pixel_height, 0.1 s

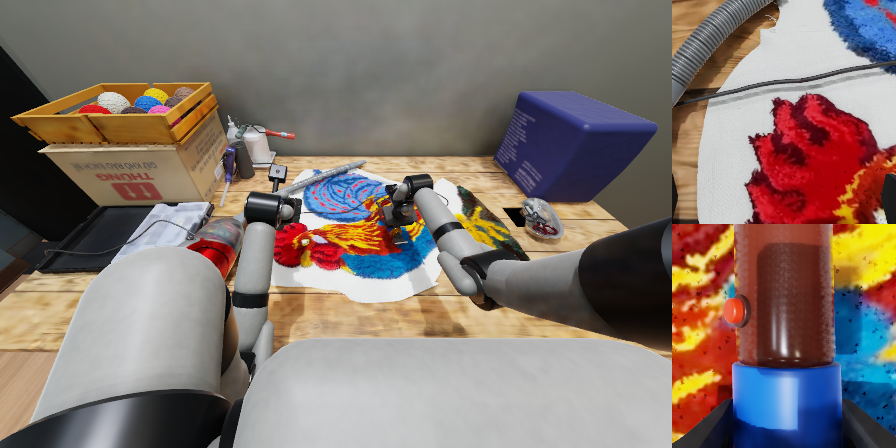R 200 572 558, -6 93 35, 98 -1 19, 44. L -171 438 499, -12 64 76, 98 19 0, 89. Base. Camera 627, 0 71 70, 100 0 0

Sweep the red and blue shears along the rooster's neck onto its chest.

R388225055499501499456 L278207189500500500500 B500500500
